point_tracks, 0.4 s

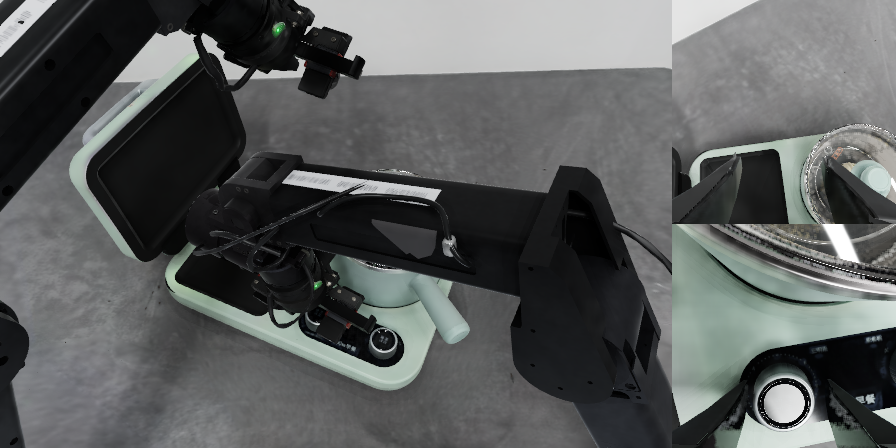R -20 113 624, 19 49 85, 83 39 -41, 45. L -26 -157 528, 36 4 93, 84 41 -34, 47. Camera 629, 0 -63 -78
0: (294.1, 277.0, 0.522)
1: (298.3, 304.5, 0.638)
2: (341.5, 329.0, 0.611)
10: (251.9, 25.1, 0.416)
11: (338.5, 81.9, 0.517)
12: (285.1, 61.8, 0.539)

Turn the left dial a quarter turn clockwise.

0: (291.9, 276.3, 0.521)
1: (295.8, 301.9, 0.637)
2: (339.3, 328.3, 0.610)
10: (251.8, 25.1, 0.416)
11: (338.8, 82.0, 0.517)
12: (284.8, 61.6, 0.540)
